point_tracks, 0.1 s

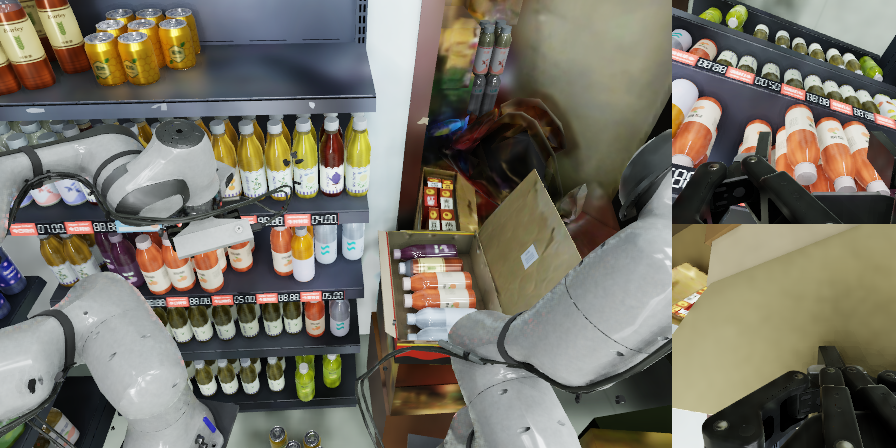R 534 105 1012, -64 3 77, -64 54 -55, 0. L -267 52 952, -10 55 83, -92 26 -28, 74. Camera 1022, 0 -74 -68
0: (633.2, 273.5, 0.920)
1: (573.7, 268.0, 1.018)
2: (570.6, 273.3, 1.007)
10: (202.1, 216.6, 0.852)
11: (187.9, 254.5, 0.938)
12: (232.4, 242.5, 0.965)

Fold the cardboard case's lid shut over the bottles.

0: (589.2, 245.7, 0.899)
1: (537.9, 261.4, 0.996)
2: (535.9, 267.0, 0.983)
10: (202.3, 216.6, 0.852)
11: (187.9, 254.5, 0.938)
12: (232.5, 242.5, 0.965)
